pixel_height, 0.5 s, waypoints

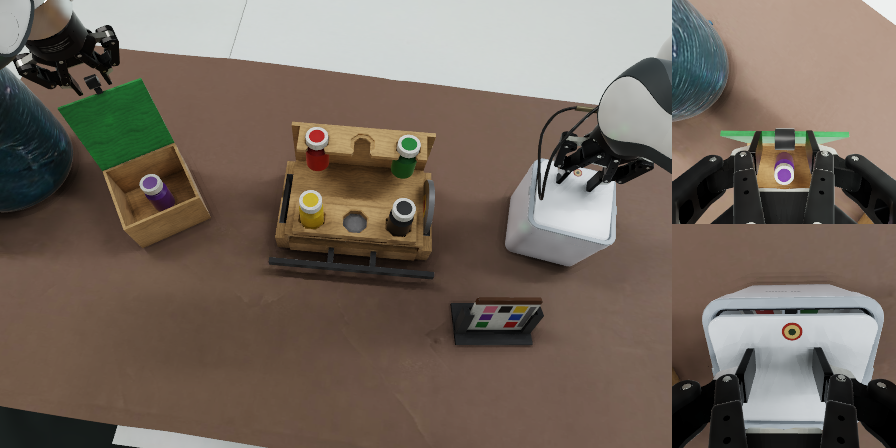R 422 631 381, -4 100 -2, 96 3 -29, 49. L -383 532 498, -13 97 23, 88 0 48, 45. Camera 777, 1 91 42, 100 -1 0

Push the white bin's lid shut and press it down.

R573186120502499497501 L092082244500500500499
